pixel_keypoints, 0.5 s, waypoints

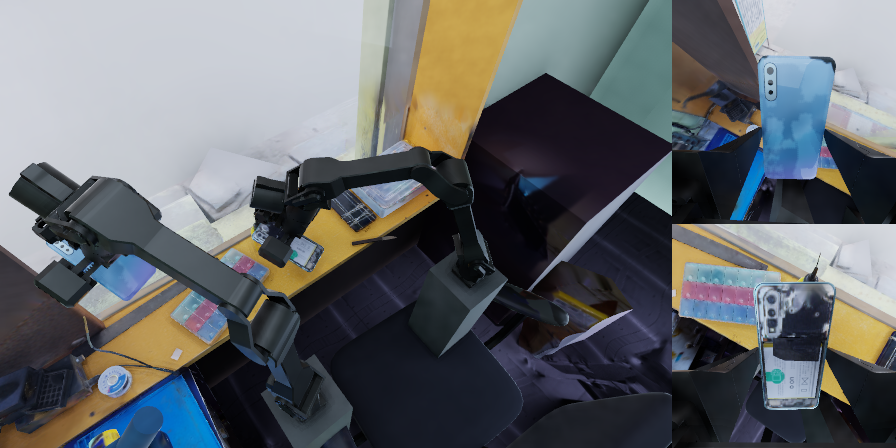R -115 38 917, -32 45 83, 42 -72 55, 71. L -383 53 661, -48 27 83, 48 -71 51, 72. Camera 903, 0 -58 -82

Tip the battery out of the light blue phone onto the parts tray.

R428519470388579425393531428 L270521498290520497249578500
